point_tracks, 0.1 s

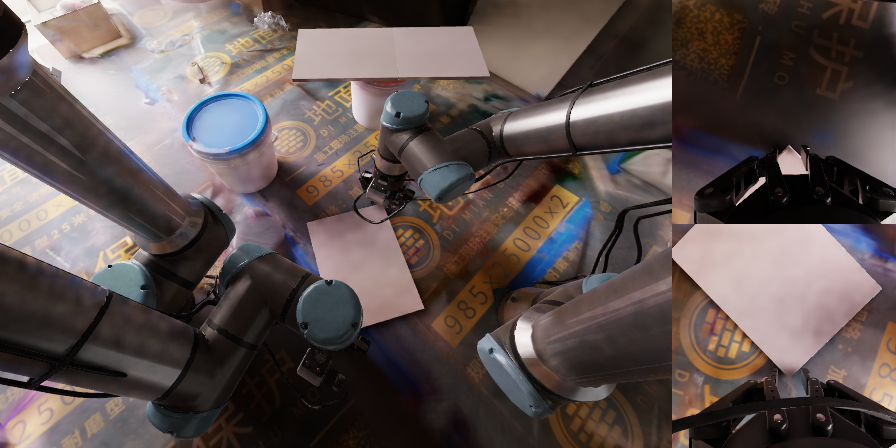R 124 -57 720, 3 43 90, -87 -43 23, 41. L 2 237 583, 2 44 90, -87 -43 23, 40. Camera 651, -2 -43 -90
0: (388.9, 176.7, 0.612)
1: (392.5, 207.7, 0.713)
2: (371.9, 198.4, 0.727)
10: (335.4, 327.9, 0.475)
11: (324.9, 325.4, 0.590)
12: (349.0, 340.1, 0.575)

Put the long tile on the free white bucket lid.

0: (389.0, 177.3, 0.616)
1: (392.5, 208.1, 0.717)
2: (372.1, 198.8, 0.731)
10: (335.5, 328.6, 0.478)
11: (325.0, 326.1, 0.593)
12: (349.0, 340.6, 0.579)
